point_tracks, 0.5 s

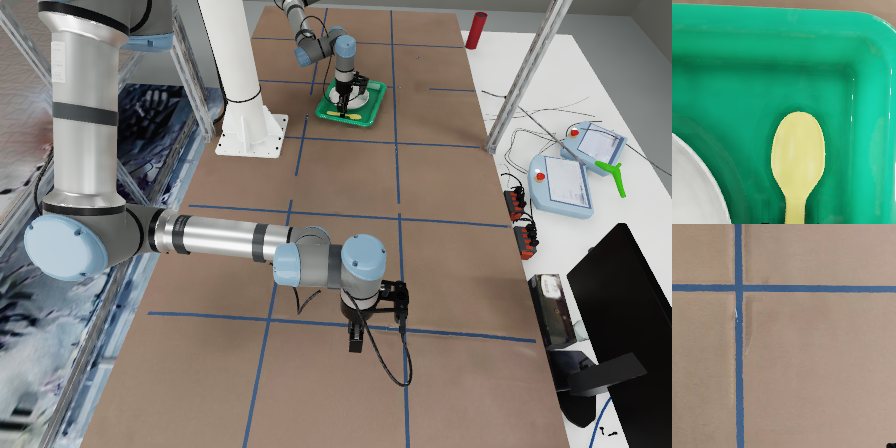R 45 247 817, -1 64 77, -6 77 -63, 87. L 34 -498 1533, 0 57 82, -29 79 -54, 33. Camera 1001, 0 -57 -82
0: (358.0, 305.0, 0.724)
1: (355.5, 307.1, 0.851)
2: (354.2, 350.5, 0.783)
10: (344.2, 88.6, 1.434)
11: (341.9, 116.2, 1.519)
12: (345.2, 109.0, 1.547)

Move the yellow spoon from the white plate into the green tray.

10: (344.5, 79.9, 1.402)
11: (342.2, 108.7, 1.486)
12: (345.6, 101.4, 1.515)
